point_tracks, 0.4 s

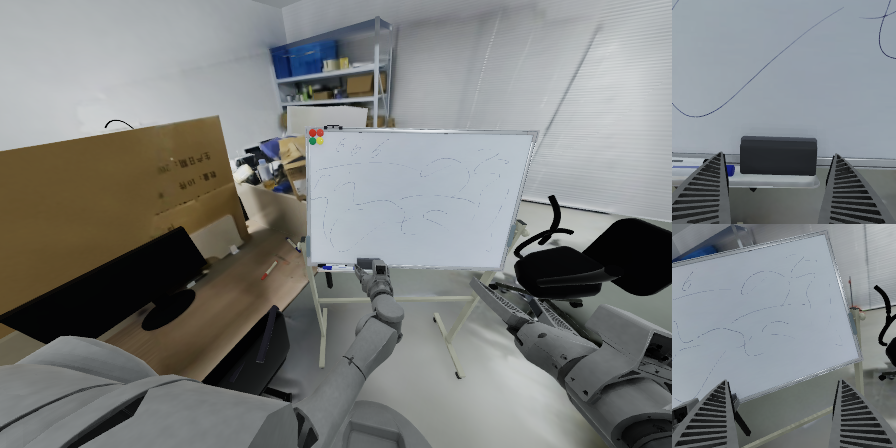R 367 151 422, 17 -28 95, 94 33 -8, 119. L 147 183 829, 2 -20 98, 100 1 -2, 119. Base. Head 12 36. Camera 674, -8 -81 -58
0: (553.1, 339.5, 0.309)
1: (472.5, 282.1, 0.427)
2: (536.6, 304.7, 0.417)
10: (375.3, 280.3, 0.712)
11: (386.7, 266.9, 0.828)
12: (354.2, 266.3, 0.831)
base: (0.000, 0.000, 0.000)
head: (0.204, 0.626)

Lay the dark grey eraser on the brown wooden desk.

0: (553.1, 339.4, 0.308)
1: (472.5, 282.0, 0.427)
2: (536.6, 304.6, 0.417)
10: (375.1, 278.2, 0.729)
11: (386.4, 265.5, 0.845)
12: (354.5, 265.1, 0.849)
